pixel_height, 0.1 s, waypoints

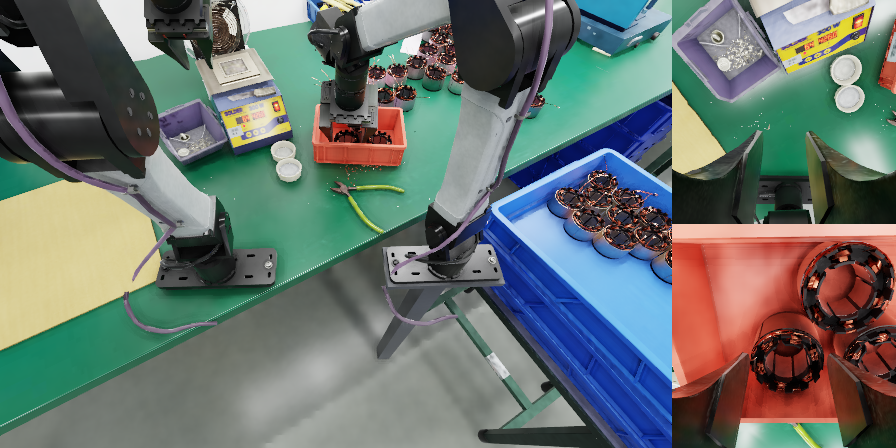R 36 497 551, 2 94 34, 100 0 -4, 64. L -219 302 514, -3 88 47, 100 0 5, 34. Camera 544, 2 84 54, 100 -2 0

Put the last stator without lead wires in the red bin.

R354113108498500499499 L197058242501501499501
